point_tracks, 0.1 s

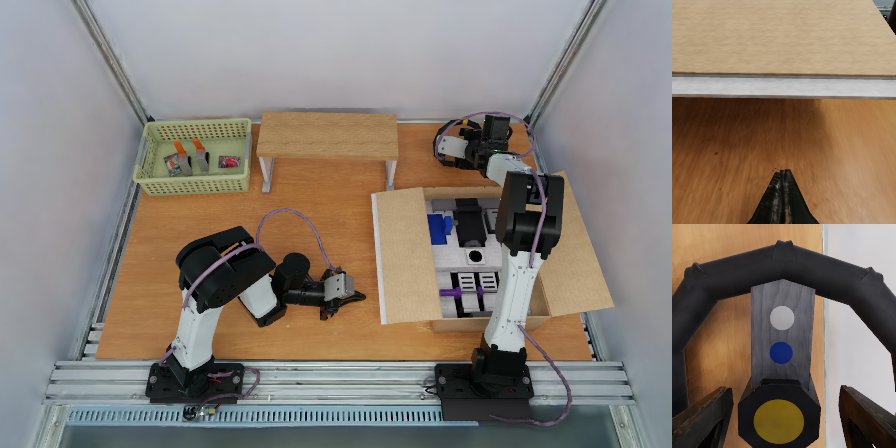R 346 -220 1177, -14 -35 93, 9 -94 -34, 57. L 56 169 969, 96 13 25, 2 86 -51, 0. Camera 961, 0 -50 -86
0: (480.0, 153.2, 1.065)
1: (457.7, 158.6, 1.190)
2: (463.0, 130.8, 1.164)
10: (309.5, 293.1, 0.939)
11: (360.8, 301.8, 0.964)
12: (360.4, 293.6, 0.974)

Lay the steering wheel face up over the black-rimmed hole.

0: (479.3, 153.2, 1.072)
1: (457.3, 158.8, 1.196)
2: (462.6, 131.0, 1.170)
10: (309.5, 293.2, 0.939)
11: (360.9, 301.9, 0.964)
12: (360.4, 293.6, 0.974)
